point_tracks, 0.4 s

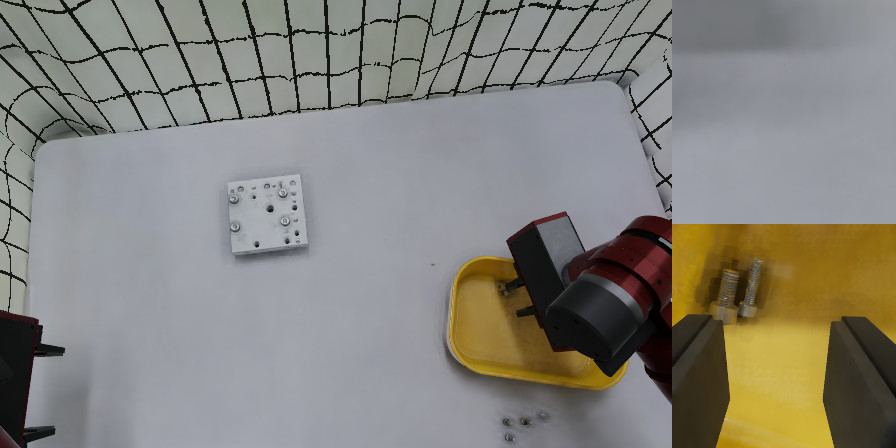R 263 102 663, -3 30 95, 30 91 -28, 29. L -340 193 546, -3 30 95, -5 -95 30, 78. Camera 720, 3 -30 -95
0: (566.4, 281.4, 0.548)
1: (516.8, 280.6, 0.669)
2: (530.8, 313.8, 0.656)
10: (-31.7, 395.5, 0.432)
11: (47.5, 347.5, 0.561)
12: (35.9, 437.0, 0.531)

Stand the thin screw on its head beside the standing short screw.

0: (576.6, 277.7, 0.589)
1: (535.0, 283.0, 0.708)
2: (534.7, 303.4, 0.699)
